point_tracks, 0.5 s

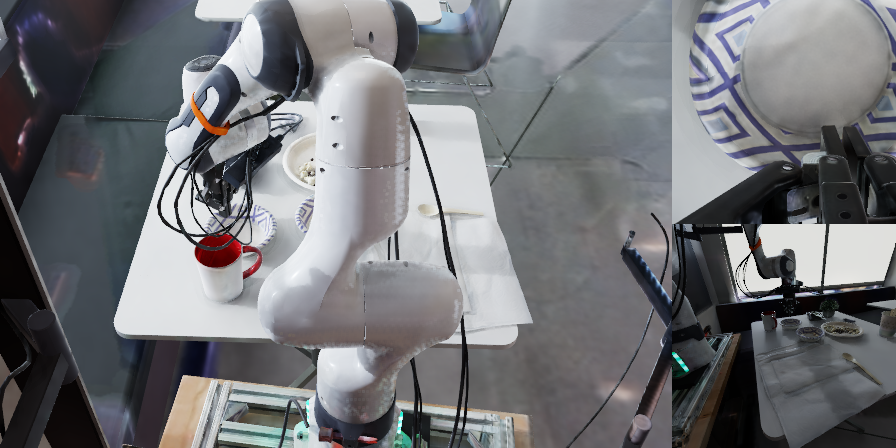R -226 -28 1435, -1 71 70, -52 60 -62, 7. Camera 1063, 1 -71 -70
0: (218.7, 164.8, 1.351)
1: (229.1, 206.5, 1.443)
2: (220.9, 214.3, 1.427)

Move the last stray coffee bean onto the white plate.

0: (219.3, 163.4, 1.354)
1: (228.4, 205.9, 1.444)
2: (222.4, 211.6, 1.432)
